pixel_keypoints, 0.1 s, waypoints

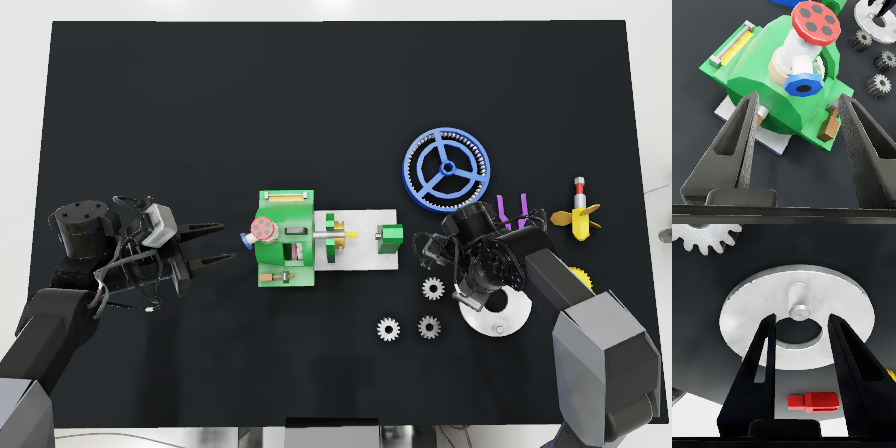R 251 103 794, 15 23 96, 55 -83 11, 30. L -170 28 662, 86 -23 46, 44 79 -42, 46. Camera 853, 0 -14 -99

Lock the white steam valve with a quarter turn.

R651574500631603500645568500 L308584495400566499381506485
